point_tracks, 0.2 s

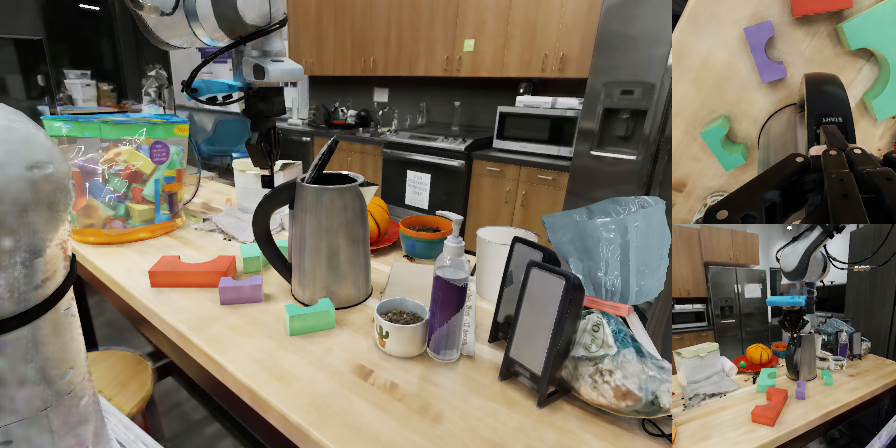R -121 -74 744, 1 94 33, 15 -33 93, 0. Camera 383, -1 -94 -33
0: (263.2, 111.9, 0.704)
1: (265.8, 183.3, 0.735)
2: (269.4, 180.5, 0.754)

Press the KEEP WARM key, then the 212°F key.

0: (271.9, 79.7, 0.686)
1: (274.2, 154.2, 0.716)
2: (277.5, 152.3, 0.735)
